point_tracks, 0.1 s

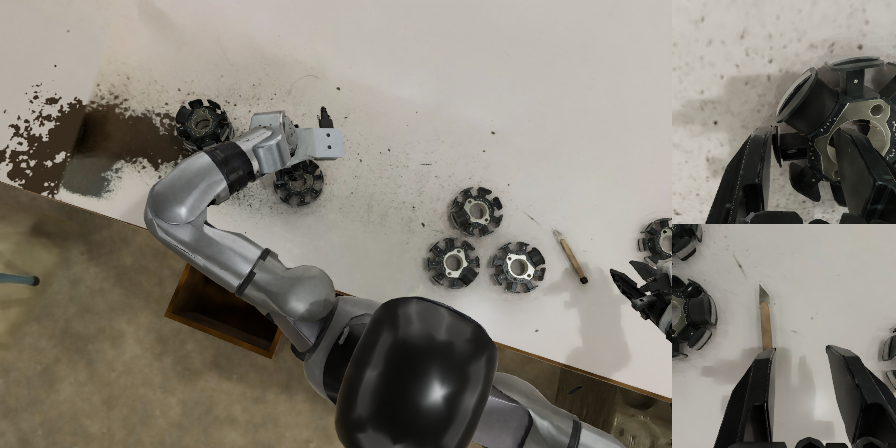R 439 70 730, -24 -51 82, 94 -33 6, 29. L -67 -99 833, 14 19 97, 6 98 -20, 34. Camera 818, -1 -18 -98
0: (693.1, 324.6, 0.631)
1: (611.2, 275.7, 0.728)
2: (640.6, 264.7, 0.732)
10: (280.0, 142.1, 0.717)
11: (298.2, 181.6, 0.828)
12: (296.7, 151.8, 0.839)

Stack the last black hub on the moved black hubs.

0: (693.1, 324.7, 0.631)
1: (610.8, 276.0, 0.729)
2: (640.8, 264.7, 0.732)
10: (280.4, 142.3, 0.717)
11: (298.2, 172.3, 0.832)
12: (297.6, 161.2, 0.836)
